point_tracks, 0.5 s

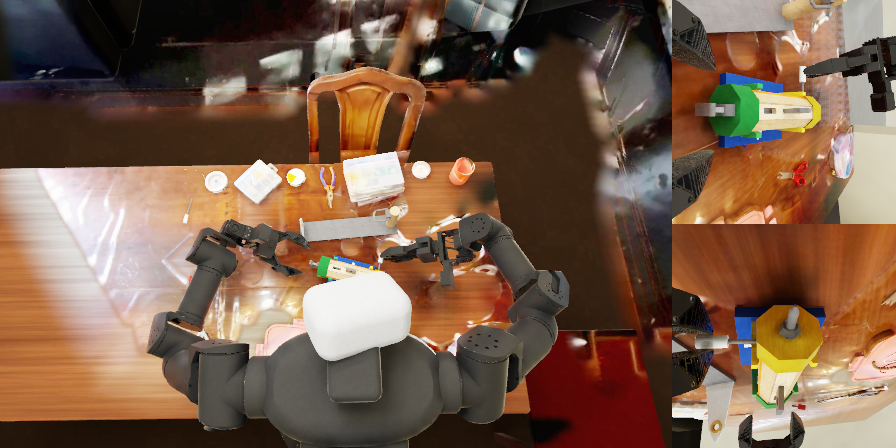R 155 104 1304, -87 19 45, -48 -40 -78, 13. L -93 113 1269, 84 37 40, -25 91 -32, 74. Camera 1325, 0 -33 -94
0: (420.7, 250.8, 1.250)
1: (386.3, 258.4, 1.316)
2: (382.3, 254.9, 1.291)
10: (271.3, 246.7, 1.222)
11: (301.8, 274.6, 1.254)
12: (310.2, 246.1, 1.284)

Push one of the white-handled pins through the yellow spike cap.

0: (419.5, 256.9, 1.244)
1: (384.3, 263.7, 1.306)
2: (381.8, 261.7, 1.290)
10: (271.4, 246.7, 1.222)
11: (301.9, 274.8, 1.254)
12: (310.4, 246.1, 1.285)
